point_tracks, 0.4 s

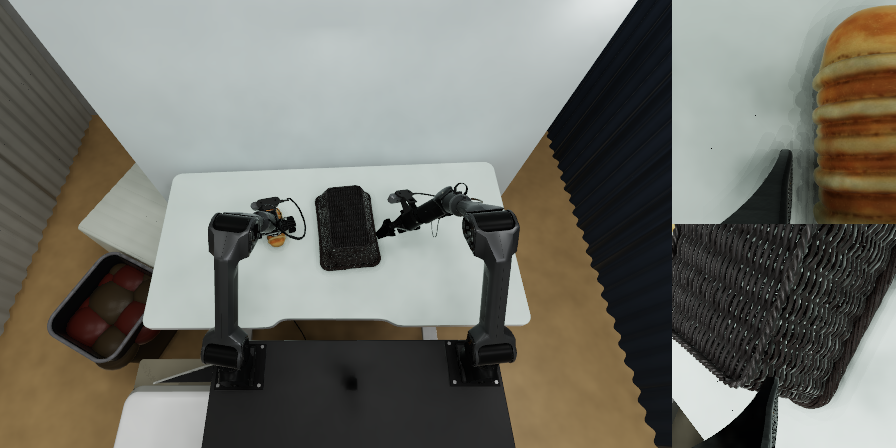R 173 24 1180, -58 42 70, 72 -14 68, 99. L -209 13 1281, -9 5 99, 98 -18 9, 86. Camera 1144, -1 -47 -88
0: (418.2, 215.1, 1.096)
1: (378.4, 234.5, 1.139)
2: (401.6, 228.7, 1.220)
10: (272.5, 226.4, 1.161)
11: (290.6, 225.1, 1.286)
12: (260.0, 230.7, 1.275)

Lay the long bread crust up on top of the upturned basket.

0: (418.2, 215.1, 1.096)
1: (378.3, 234.5, 1.139)
2: (401.7, 228.7, 1.220)
10: (272.7, 225.6, 1.162)
11: (285.5, 224.9, 1.285)
12: (265.2, 228.5, 1.278)
